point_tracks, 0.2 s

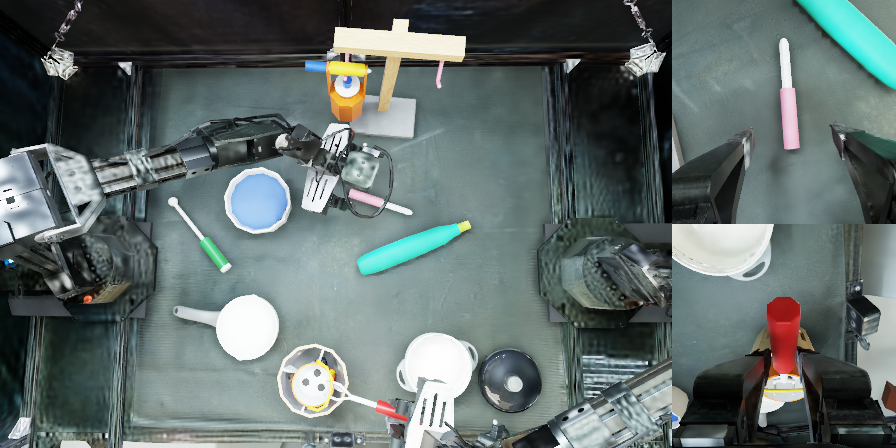R 88 290 659, -26 6 96, -22 97 -12, 17. L 38 -66 782, 58 28 77, -32 94 -10, 60. Camera 843, -3 -11 -99
0: (429.8, 446.1, 0.543)
1: (395.2, 399.5, 0.661)
2: (390.4, 424.3, 0.656)
10: (316.9, 162.8, 0.690)
11: (350.0, 208.6, 0.778)
12: (363.9, 168.0, 0.786)

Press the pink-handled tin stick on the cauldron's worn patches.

0: (429.7, 446.2, 0.543)
1: (394.0, 405.3, 0.660)
2: (391.4, 418.6, 0.657)
10: (315.6, 163.5, 0.694)
11: (348.4, 209.5, 0.782)
12: (362.2, 169.1, 0.790)
